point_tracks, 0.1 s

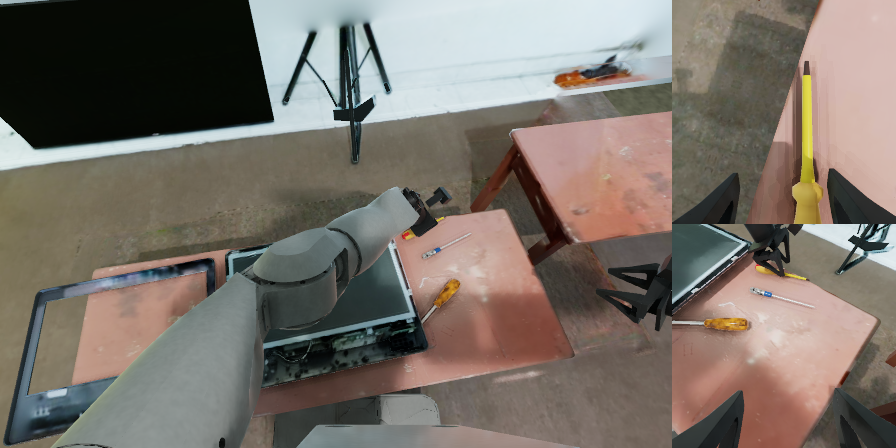R 550 118 667, -58 -21 78, 69 -64 34, 55. L 260 -8 997, 45 19 87, 46 79 -41, 54. Base. Camera 898, 0 -47 -88
0: (694.9, 307.1, 0.573)
1: (601.7, 296.0, 0.654)
2: (617.0, 270.0, 0.680)
10: (412.5, 212.5, 0.892)
11: (429.5, 231.0, 0.982)
12: (415.6, 211.8, 1.012)
base: (0.000, 0.000, 0.000)

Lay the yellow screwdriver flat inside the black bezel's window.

0: (694.9, 307.1, 0.573)
1: (601.7, 296.1, 0.654)
2: (617.0, 269.8, 0.680)
10: (412.4, 213.1, 0.894)
11: (429.4, 231.6, 0.983)
12: (415.4, 212.4, 1.014)
